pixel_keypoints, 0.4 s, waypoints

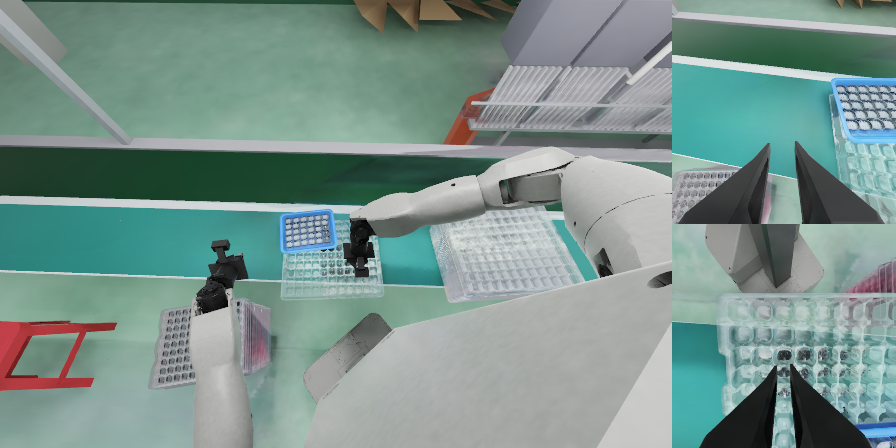R 78 151 860, 2 72 69, -100 4 -1, 14. L -331 110 794, -10 -39 92, 99 -12 6, 28. Base. Head -38 63. Camera 900, -1 -45 -90

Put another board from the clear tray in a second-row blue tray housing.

R523532505524564505518564505 L389582498410549499393551498
